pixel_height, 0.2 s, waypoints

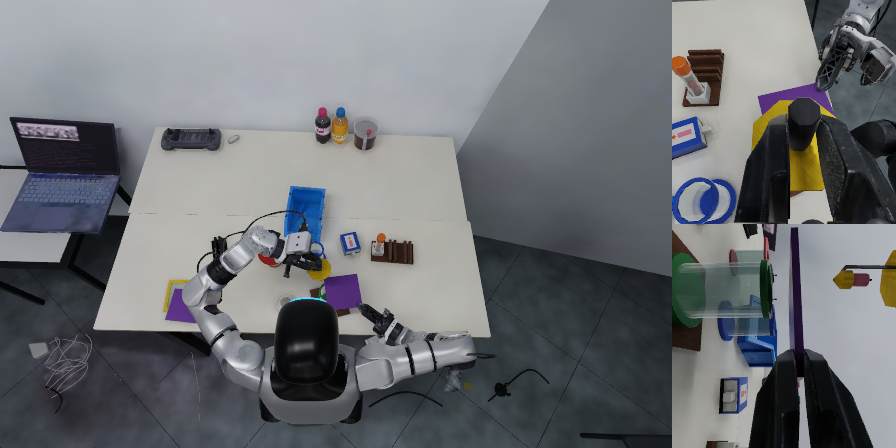R 93 1014 289, -80 2 60, -1 -100 1, 5. L -25 870 356, 84 53 -12, -12 -4 -99, 15. Camera 1129, 2 88 48, 100 -2 0

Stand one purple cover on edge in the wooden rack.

R371303119500504501495 L324271236501502499485
